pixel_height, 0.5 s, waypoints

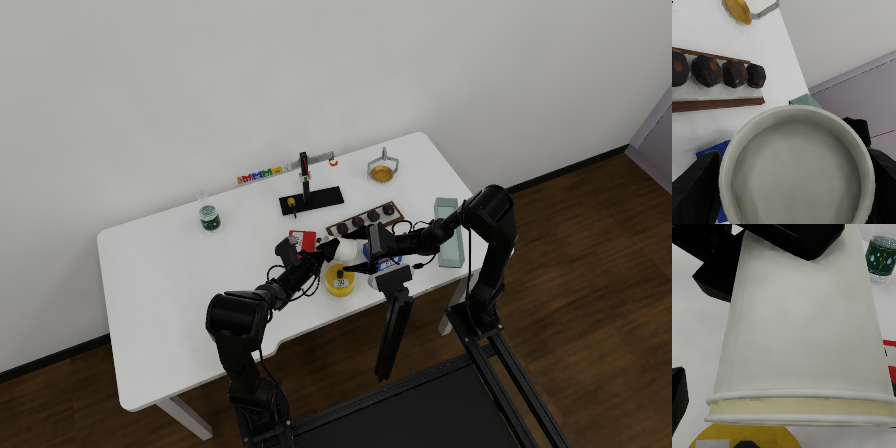R 32 1036 640, -95 30 3, 0 -10 100, 88. L -22 999 639, 55 26 79, 53 -84 -10, 59. Camera 1181, 0 81 58, 100 0 0

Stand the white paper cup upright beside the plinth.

R347252145501501499489 L328246182500500499499
